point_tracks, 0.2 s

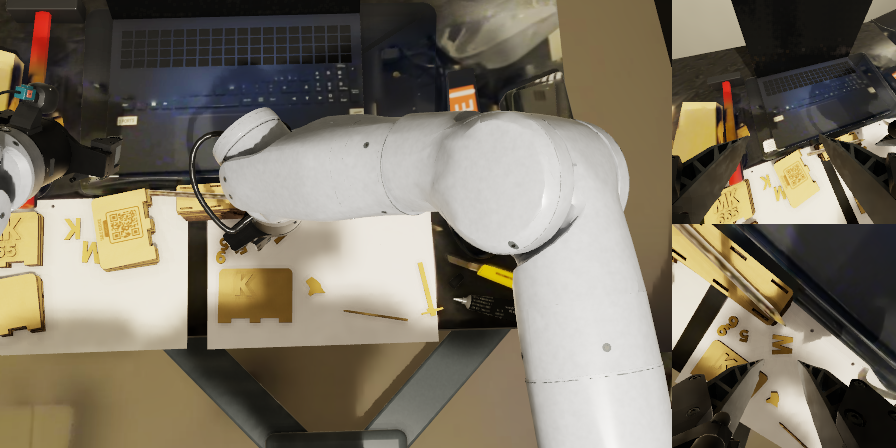R -71 5 1080, 0 25 97, 78 -60 16, 37. L -291 -101 963, 16 -30 94, 96 25 -9, 83. Camera 1092, 0 -25 -97
0: (274.9, 202.6, 0.964)
1: (263.6, 241.5, 1.076)
2: (298.7, 214.9, 1.085)
10: (30.3, 160.5, 0.851)
11: (125.1, 147.2, 0.959)
12: (41.7, 125.7, 0.968)

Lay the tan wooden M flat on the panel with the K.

0: (275.9, 205.2, 0.983)
1: (264.1, 243.2, 1.095)
2: (299.6, 216.7, 1.104)
